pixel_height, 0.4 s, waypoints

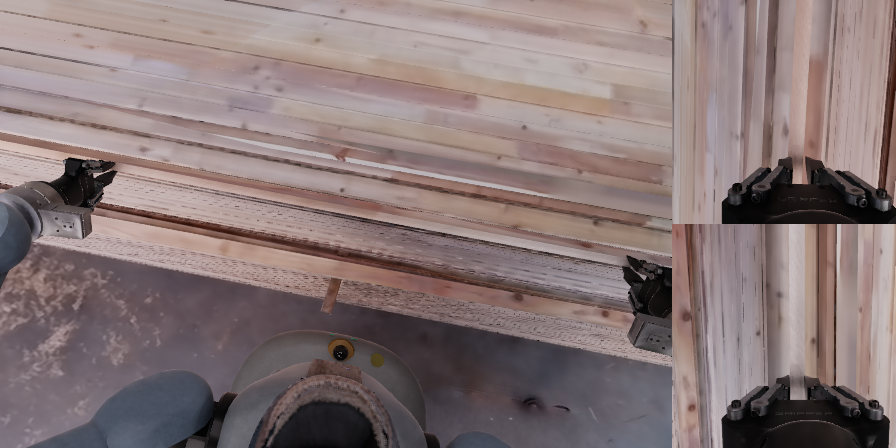R 501 808 140, 12 78 61, 15 -62 77, 16. L -401 805 314, 12 78 62, -13 63 -77, 16. Camera 1628, 0 97 25, 100 0 0

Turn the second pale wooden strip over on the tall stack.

R633257833470500506484 L112162832469501506485
